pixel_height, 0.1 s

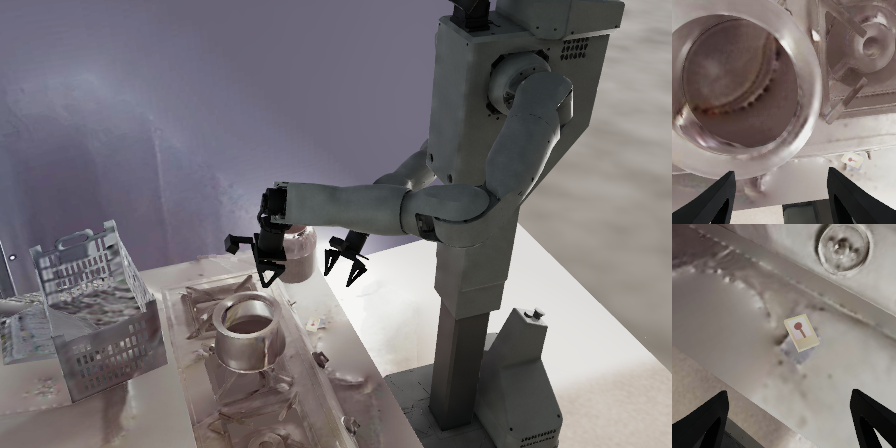R 5 1263 1568, -42 71 -56, -80 0 60, 76. L -173 1039 1296, -22 98 -5, -21 0 98, 56. Base. Head 0 54. Camera 1393, 0 56 83, 100 0 0

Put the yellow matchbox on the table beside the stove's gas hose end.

R338278130500500500499 L264276354500500500499 B509503500
